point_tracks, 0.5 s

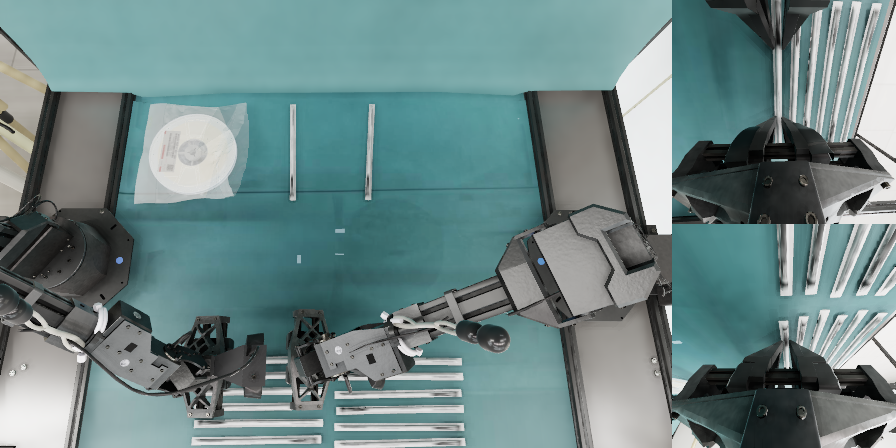R -71 240 742, -32 32 89, 0 94 -34, 7. L -185 243 742, 22 29 93, 1 95 -30, 7. Camera 796, -1 -29 -96
0: (313.7, 357.1, 0.635)
1: (295.7, 352.0, 0.746)
2: (295.2, 368.0, 0.737)
10: (194.6, 362.6, 0.630)
11: (230.5, 369.6, 0.738)
12: (231.5, 353.6, 0.746)

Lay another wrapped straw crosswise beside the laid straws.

0: (314.8, 357.9, 0.637)
1: (297.5, 353.0, 0.749)
2: (297.1, 367.9, 0.741)
10: (194.8, 362.2, 0.631)
11: (230.7, 368.8, 0.739)
12: (231.6, 353.7, 0.747)
